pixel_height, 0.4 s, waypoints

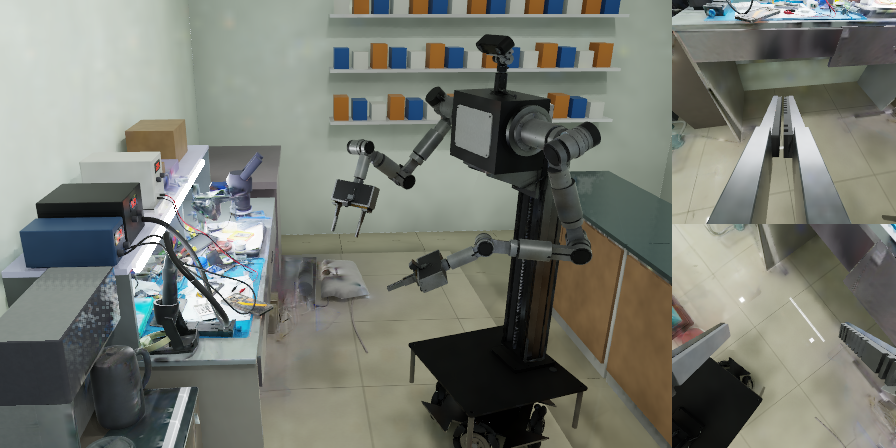R 32 740 1958, -27 88 -38, -83 -1 56, 92. L 171 810 1647, -88 47 10, 10 -2 99, 3. Base. Camera 861, 0 34 94, 100 0 0

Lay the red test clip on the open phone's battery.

R345231121 B520500505
